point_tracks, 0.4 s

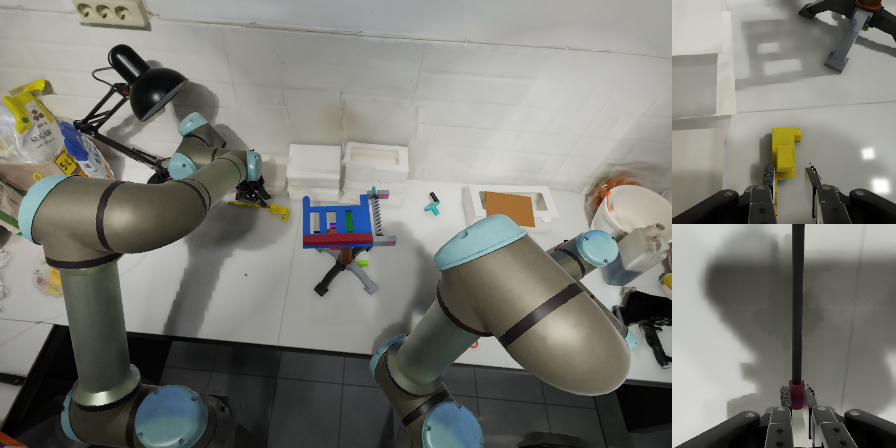R 531 144 1096, 0 31 95, -100 -8 3, 12. L -225 -75 1233, 52 61 60, -21 77 -60, 27. Camera 1053, 2 -56 -83
0: (550.1, 267.0, 0.982)
1: (533.8, 276.5, 1.095)
2: (522.0, 275.5, 1.096)
10: (238.1, 173.4, 1.161)
11: (261.3, 205.5, 1.219)
12: (266.2, 194.4, 1.248)

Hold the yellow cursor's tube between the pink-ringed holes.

0: (550.0, 267.1, 0.982)
1: (531.6, 276.3, 1.096)
2: (524.2, 275.7, 1.096)
10: (238.3, 173.5, 1.165)
11: (261.8, 205.3, 1.222)
12: (266.6, 194.1, 1.251)
